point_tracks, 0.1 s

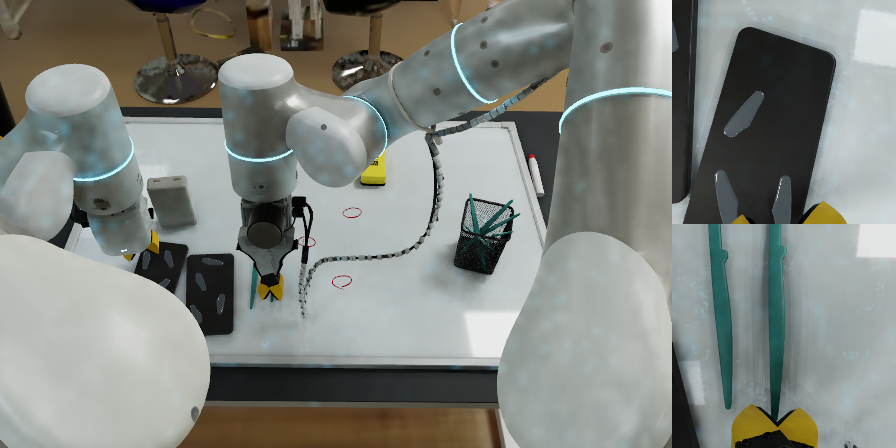R -107 126 948, -1 78 62, 100 0 2, 6. L -338 58 999, -1 64 77, -99 8 -9, 23. Camera 836, 1 -64 -77
0: (267.8, 244.6, 0.874)
1: (264.2, 299.1, 0.948)
2: (280.0, 299.1, 0.948)
10: (126.5, 212.1, 0.907)
11: (132.5, 257.7, 0.997)
12: (157.3, 255.5, 1.001)

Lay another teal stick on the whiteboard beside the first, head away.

0: (267.7, 244.8, 0.873)
1: (261.1, 299.3, 0.947)
2: (283.0, 299.2, 0.948)
10: (126.4, 211.8, 0.906)
11: (139.0, 256.9, 0.998)
12: (150.6, 255.8, 1.000)
